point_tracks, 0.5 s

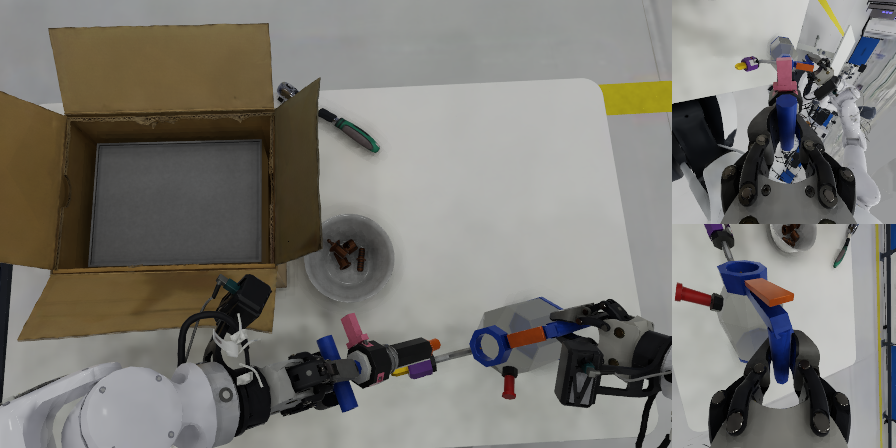R 291 128 803, -61 -21 76, 7 -98 -21, 17. L 8 160 661, 78 -6 63, 52 -49 -69, 19. Camera 970, 0 -25 -97
0: (650.0, 355.7, 0.711)
1: (556.0, 335.0, 0.807)
2: (560.3, 308.1, 0.799)
10: (247.4, 398.3, 0.586)
11: (353.6, 366.3, 0.648)
12: (334.3, 378.0, 0.675)

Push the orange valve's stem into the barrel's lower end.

0: (646.8, 355.6, 0.715)
1: (554.5, 328.3, 0.808)
2: (556.8, 314.0, 0.804)
10: (317.4, 399.0, 0.608)
11: (404.6, 373.3, 0.682)
12: (392.8, 378.2, 0.695)
